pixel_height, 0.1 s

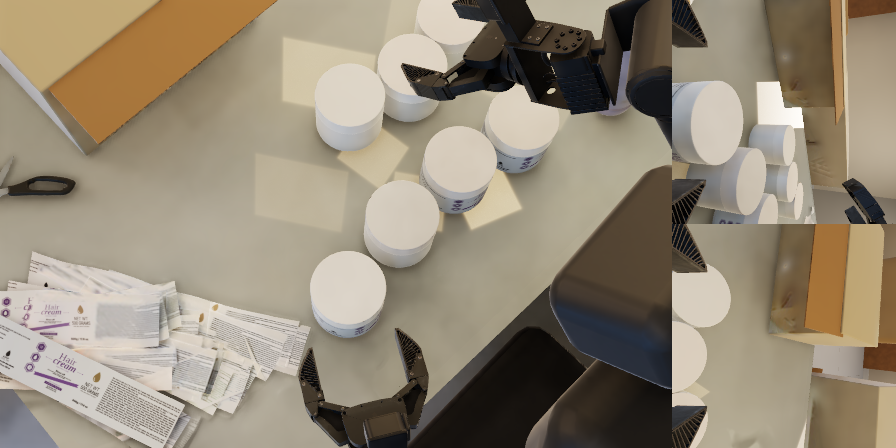R 114 993 596, -64 58 50, 61 -2 79, 108. L 19 1100 231, -22 22 95, 97 1 23, 108. Camera 1214, 0 95 32, 100 0 0

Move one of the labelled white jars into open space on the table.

L361337066501501499500
